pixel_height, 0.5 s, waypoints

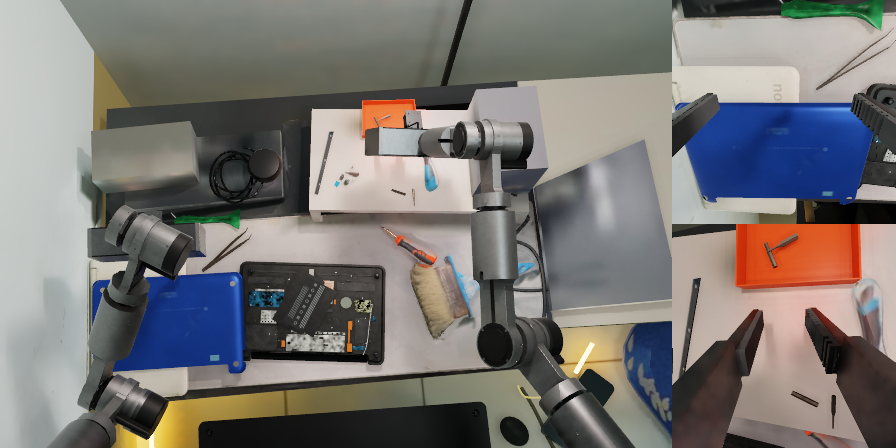R 97 1194 463, -24 91 33, 97 24 6, 30. L -291 1182 266, -6 99 11, 100 5 7, 92. Camera 1310, 0 97 26, 100 0 0

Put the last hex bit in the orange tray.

R396167105504433480499 L166254125501499500500
